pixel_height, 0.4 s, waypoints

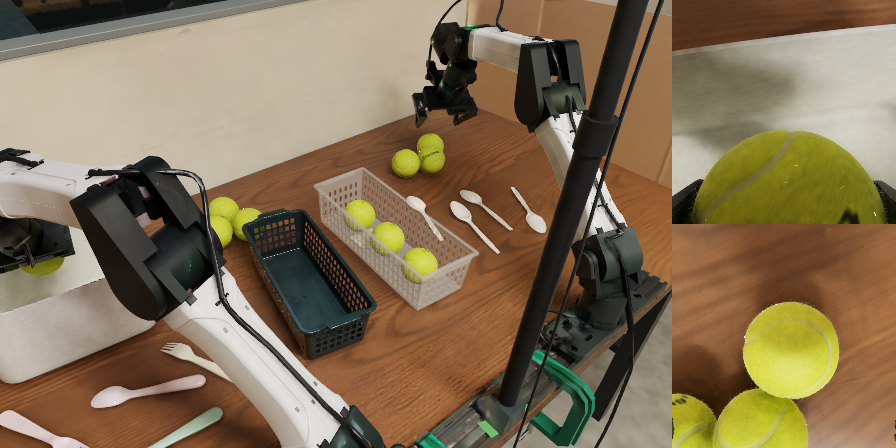R 244 543 1126, -12 91 39, 98 3 21, 92. L -448 515 603, -21 80 56, 91 -5 41, 65. Camera 655, 0 60 80, 100 -1 0

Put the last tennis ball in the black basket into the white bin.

R437122112500500500500 L056288065501496493459
